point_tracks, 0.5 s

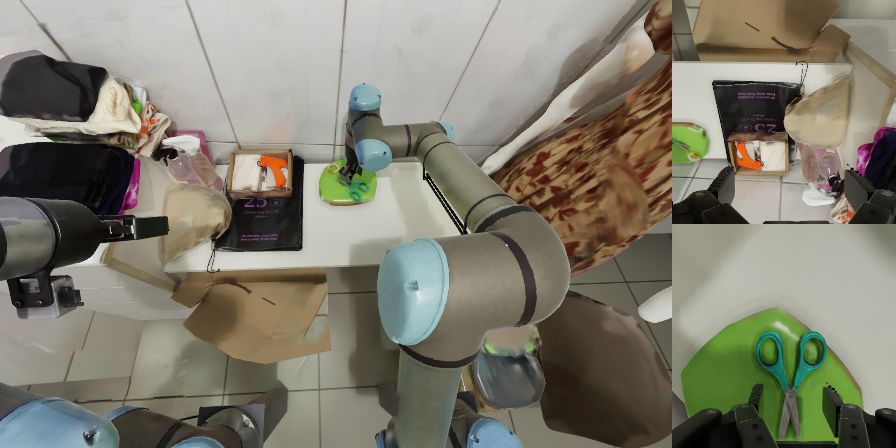R 58 -156 914, -4 44 90, -62 70 -36, 51. L -317 1 440, -4 -7 100, -100 4 -4, 88. Camera 850, 3 -44 -90
0: (357.3, 152.5, 0.806)
1: (359.8, 170.1, 0.927)
2: (347.0, 183.8, 0.901)
10: (66.5, 232.1, 0.321)
11: (102.0, 226.1, 0.438)
12: (171.3, 223.7, 0.442)

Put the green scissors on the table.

0: (356.7, 153.9, 0.812)
1: (359.3, 171.2, 0.933)
2: (346.5, 184.9, 0.906)
